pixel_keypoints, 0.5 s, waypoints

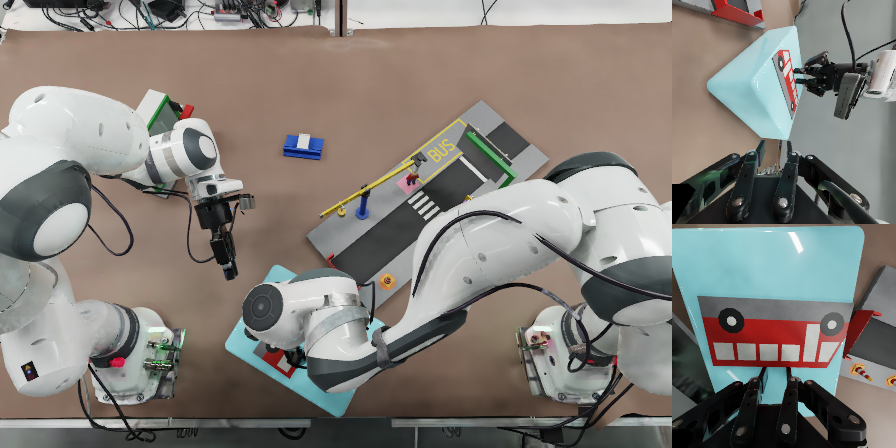R -39 262 893, 20 41 89, 49 -83 27, 30. L -244 114 922, 26 96 8, 10 6 -99, 34. Camera 1045, -1 -34 -94

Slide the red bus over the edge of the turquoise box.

R446645514458675512468645513 L381499500394577496397570504
